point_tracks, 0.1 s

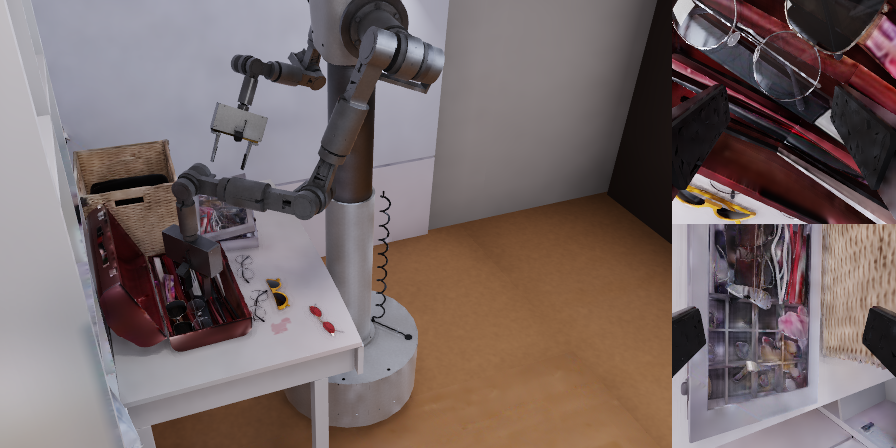R -349 -201 2237, -29 95 11, -89 -22 -39, 94. L -373 178 1870, 0 83 56, -82 -31 47, 60. Base. Camera 1303, 0 -83 -56
0: (238.2, 126.0, 2.224)
1: (244.8, 166.4, 2.260)
2: (211.2, 157.2, 2.215)
10: (192.8, 254.0, 1.803)
11: (187.3, 284.6, 1.889)
12: (208.9, 295.1, 1.851)
base: (0.000, 0.000, 0.000)

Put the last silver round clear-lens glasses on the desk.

0: (238.2, 126.0, 2.224)
1: (244.7, 166.4, 2.260)
2: (211.1, 157.2, 2.215)
10: (191.1, 253.7, 1.799)
11: (185.6, 284.4, 1.884)
12: (206.8, 294.9, 1.848)
base: (0.000, 0.000, 0.001)
